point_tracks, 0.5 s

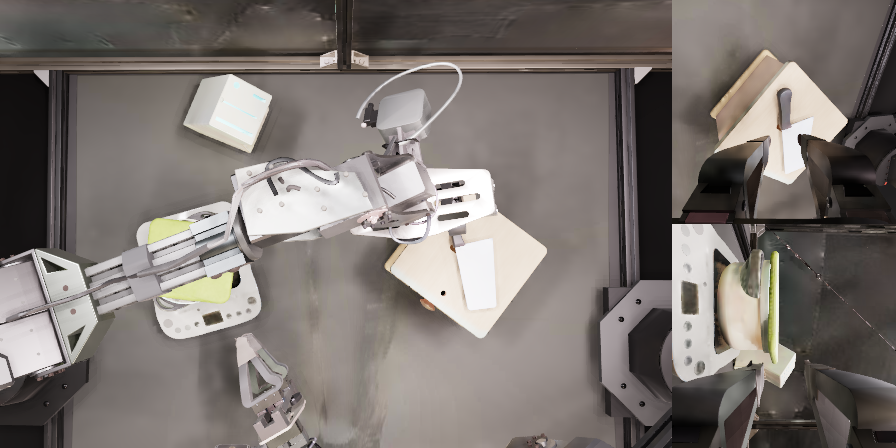R -118 155 702, -54 -84 5, -2 -4 -100, 27. L 121 -3 625, 41 8 91, 90 -15 -40, 23. Camera 814, -1 -4 -100
0: (294.9, 421.9, 0.696)
1: (249.0, 339.9, 0.725)
2: (242.1, 346.3, 0.678)
10: (410.3, 210.2, 0.516)
11: (458.4, 218.3, 0.616)
12: (422.0, 224.0, 0.634)

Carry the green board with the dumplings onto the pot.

0: (294.8, 422.0, 0.696)
1: (248.9, 339.9, 0.725)
2: (242.0, 346.4, 0.678)
10: (407.9, 208.0, 0.505)
11: (459.5, 215.5, 0.604)
12: (422.1, 221.9, 0.622)
